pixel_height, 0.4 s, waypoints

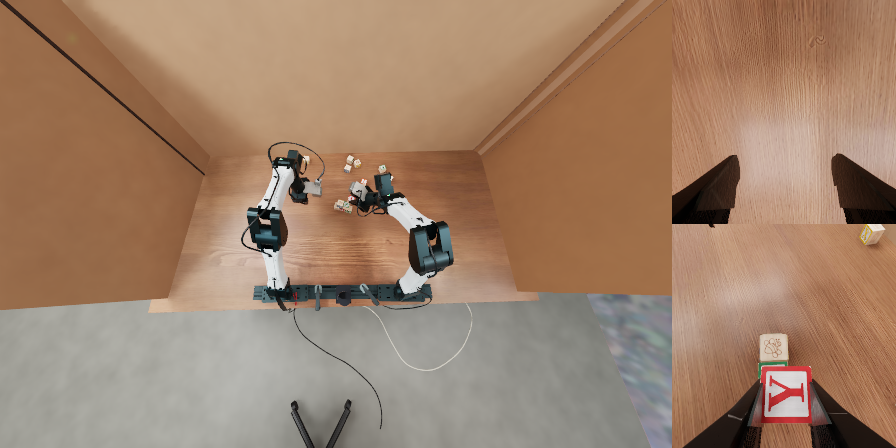R 81 792 383, -70 65 29, 35 -4 94, 29. L -135 803 400, 20 98 -1, -5 0 -100, 61. Camera 906, 1 95 32, 100 -1 0

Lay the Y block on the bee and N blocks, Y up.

R350201110502495501487 L306197103500499500501
